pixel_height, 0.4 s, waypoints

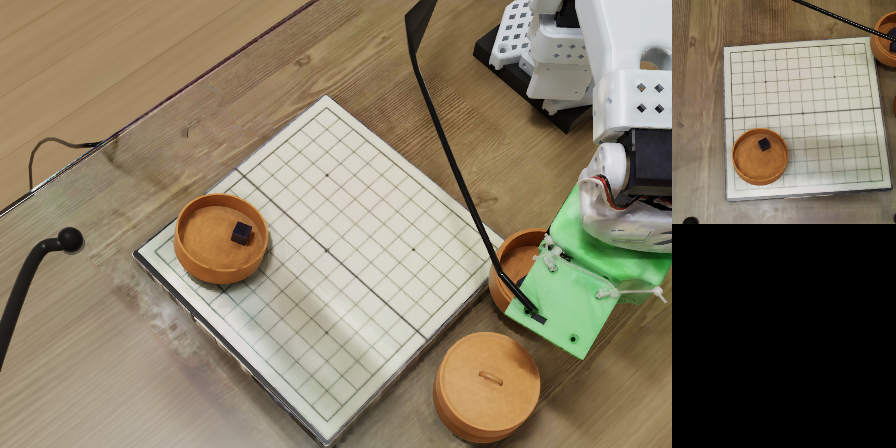R 146 516 221, -1 100 3, 82 2 -57, 4. Camera 567, 0 89 45, 100 0 0

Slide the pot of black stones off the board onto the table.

R601301046501503500496
